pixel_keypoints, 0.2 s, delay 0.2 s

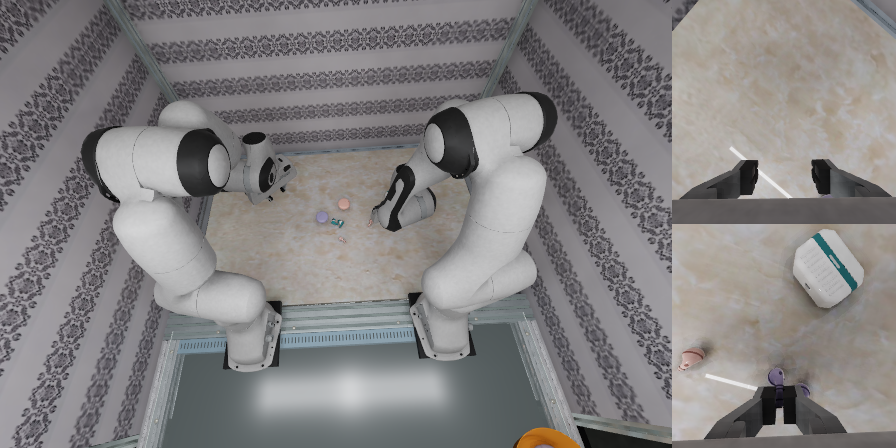R 231 -25 1090, 4 50 87, 94 -31 13, 5. L -228 -117 1063, 5 49 87, 73 -61 30, 47. Camera 981, -5 -49 -87

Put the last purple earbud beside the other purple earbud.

R563465498554492497562488499 L433424502449446503433463500
